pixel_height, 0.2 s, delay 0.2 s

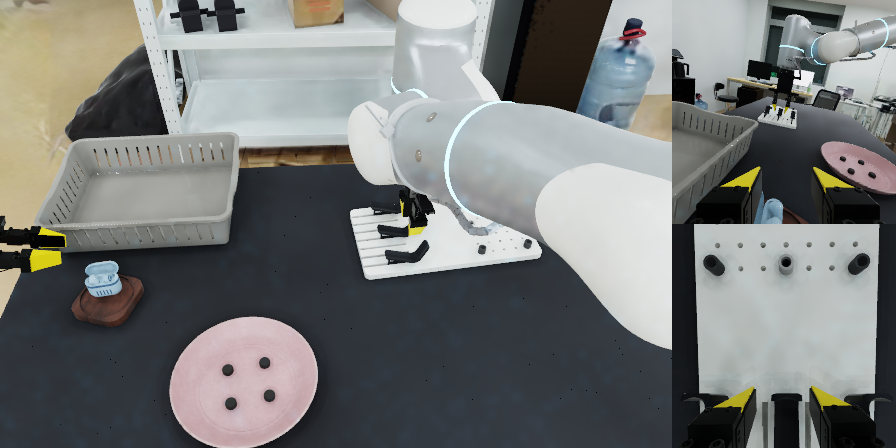R 117 663 689, 0 100 1, 16 1 -99, 40. L -412 581 552, 95 24 18, 23 -19 -96, 37. Camera 704, -1 70 72, 100 1 0

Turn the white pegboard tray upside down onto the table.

R410229025499500500460 L083233152480495492501
